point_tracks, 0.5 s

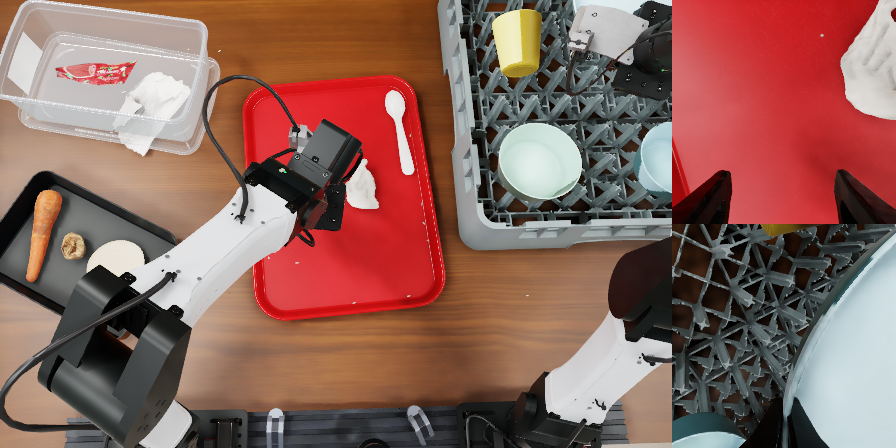R 382 -214 749, 9 -13 99, 31 -94 -16, 4. L -37 -31 850, 4 -3 100, 99 14 -4, 52. Camera 891, 1 -30 -95
0: (670.1, 46.1, 0.630)
1: (621.7, 70.9, 0.751)
2: (628.7, 53.3, 0.747)
10: (303.8, 202.3, 0.730)
11: (335.2, 206.6, 0.849)
12: (288.1, 200.1, 0.851)

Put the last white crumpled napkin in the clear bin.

0: (680.3, 50.4, 0.664)
1: (634.0, 75.1, 0.784)
2: (639.1, 60.9, 0.781)
10: (337.8, 193.8, 0.724)
11: (364.6, 195.9, 0.843)
12: (316.2, 190.9, 0.845)
